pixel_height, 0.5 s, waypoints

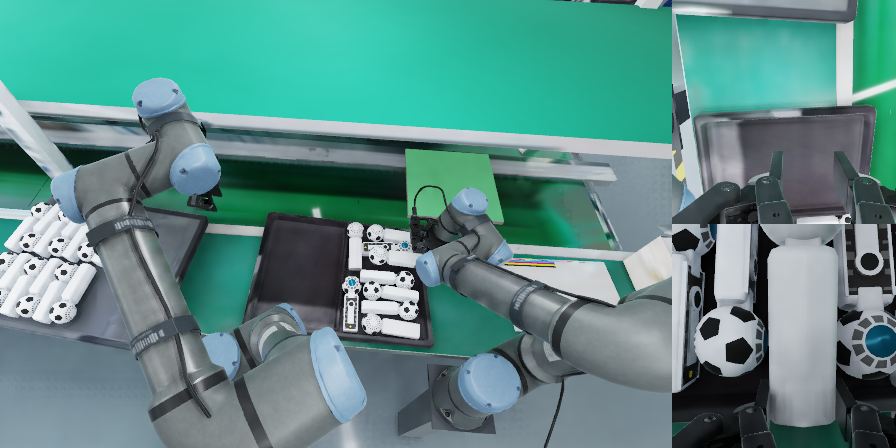R 272 957 530, -22 98 2, 6 0 100, 43. L -276 661 521, 1 99 10, 12 -10 99, 37. Camera 1039, 2 82 57, 100 -2 0

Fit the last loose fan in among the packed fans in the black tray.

R417263066500500500461 L214201378500500500499
